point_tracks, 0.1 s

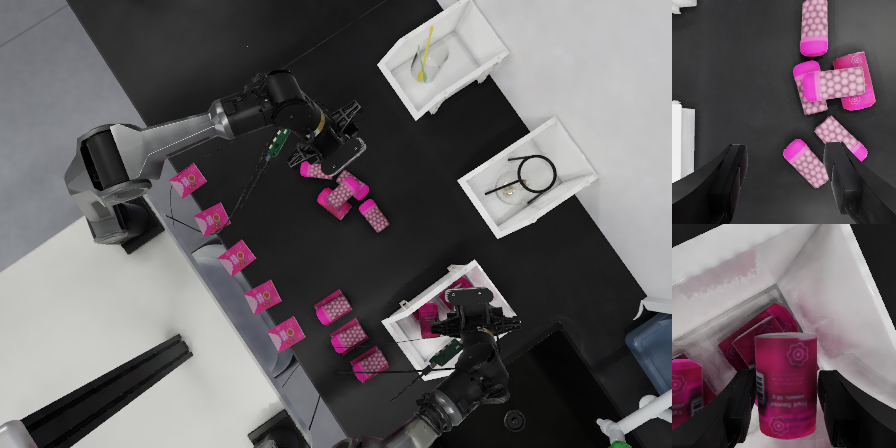R 278 177 852, 21 -23 95, 96 -14 -25, 41. L 4 -146 798, 37 16 92, -77 61 20, 51. Camera 935, 0 -7 -100
0: (477.6, 338.4, 0.738)
1: (455.8, 311.2, 0.860)
2: (486.4, 308.7, 0.845)
10: (311.9, 124.4, 0.688)
11: (323.8, 160.1, 0.805)
12: (352.2, 136.2, 0.791)

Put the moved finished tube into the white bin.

0: (476.1, 337.1, 0.745)
1: (456.2, 310.7, 0.866)
2: (481.4, 308.3, 0.854)
10: (311.9, 124.4, 0.688)
11: (323.6, 160.2, 0.805)
12: (352.4, 136.1, 0.791)
